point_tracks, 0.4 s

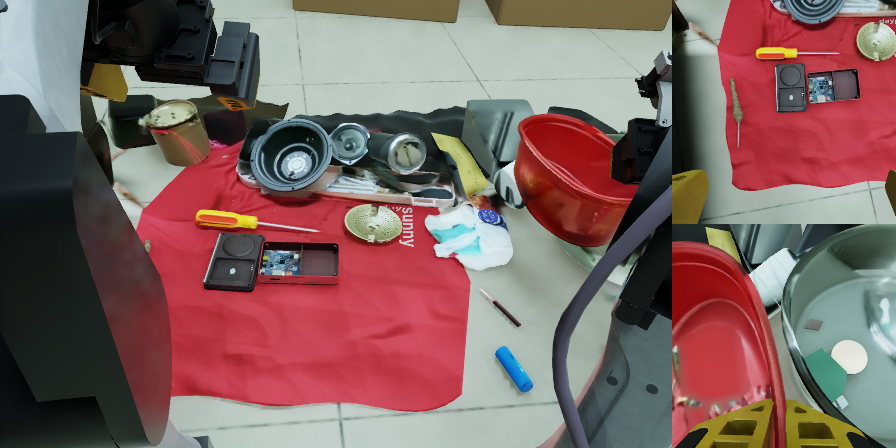R 346 -68 642, -8 5 100, 99 8 8, 3. L -140 -115 470, 0 33 94, 99 9 -4, 94. Camera 551, 3 -76 -66
0: (703.8, 146.4, 0.523)
1: (617.8, 165.5, 0.641)
2: (636.6, 167.3, 0.643)
10: (123.0, -11.2, 0.357)
11: (239.7, 96.7, 0.468)
12: (110.6, 85.7, 0.472)

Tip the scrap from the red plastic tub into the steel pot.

0: (700.3, 147.9, 0.526)
1: (614.9, 166.5, 0.644)
2: (630.6, 168.3, 0.646)
10: (122.9, -11.5, 0.357)
11: (239.7, 96.5, 0.468)
12: (110.5, 85.4, 0.472)
